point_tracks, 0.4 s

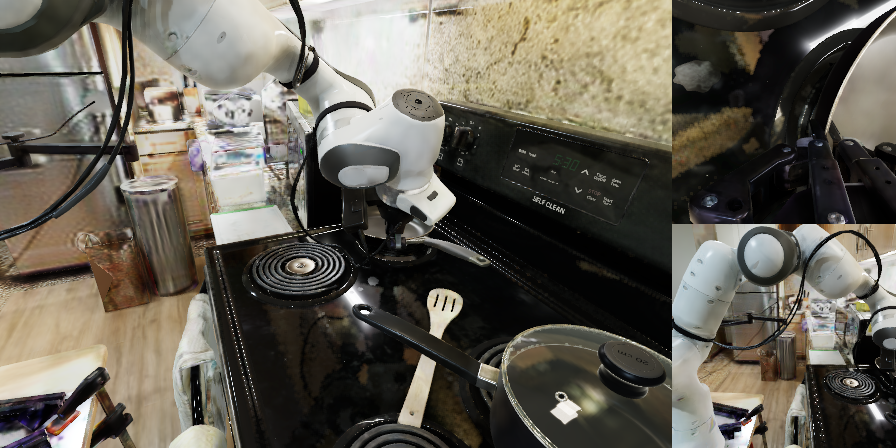R 114 37 770, 2 57 82, -1 -82 57, 5. Camera 477, 0 -90 -44
0: (398.1, 206.5, 0.671)
1: (391.6, 246.8, 0.763)
2: (390.5, 236.7, 0.777)

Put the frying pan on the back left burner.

0: (399.2, 211.2, 0.684)
1: (394.2, 254.6, 0.771)
2: (391.6, 233.4, 0.799)
